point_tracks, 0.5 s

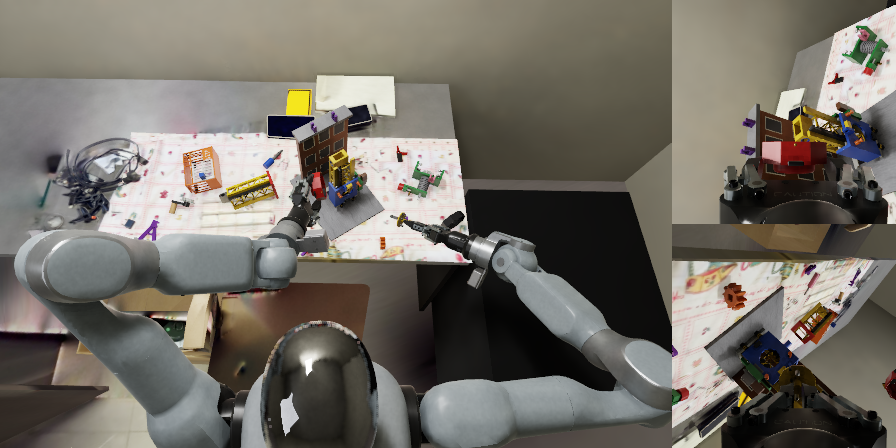R 195 -5 1149, -80 -34 49, -54 6 -84, 10. L -50 -92 1046, 24 -58 78, 24 81 53, 65. Camera 1221, 0 -43 -90
0: (448.2, 238.0, 1.091)
1: (409.3, 221.9, 1.162)
2: (405.1, 222.5, 1.137)
10: (300.8, 214.4, 0.953)
11: (320.1, 201.6, 1.069)
12: (311.1, 172.2, 1.023)

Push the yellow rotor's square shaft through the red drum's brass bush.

0: (425.7, 207.3, 1.051)
1: (379.9, 200.5, 1.097)
2: (378.0, 202.7, 1.079)
10: (300.8, 214.3, 0.953)
11: (318.0, 194.6, 1.057)
12: (313.4, 179.6, 1.034)
